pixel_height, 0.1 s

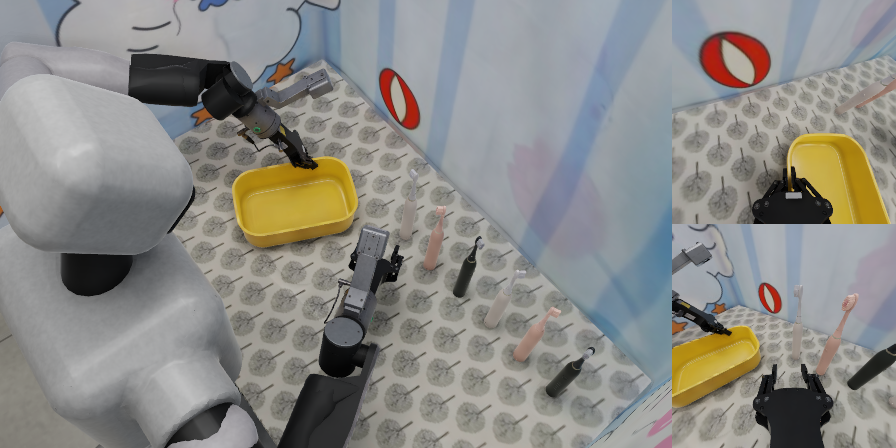R 85 1021 575, 30 38 88, 94 4 -34, 44. L -50 1062 803, 55 84 0, 22 -14 -97, 6. Camera 1118, 0 85 52, 100 0 0

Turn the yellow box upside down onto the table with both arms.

R372240104497490503501 L312162057500502500494
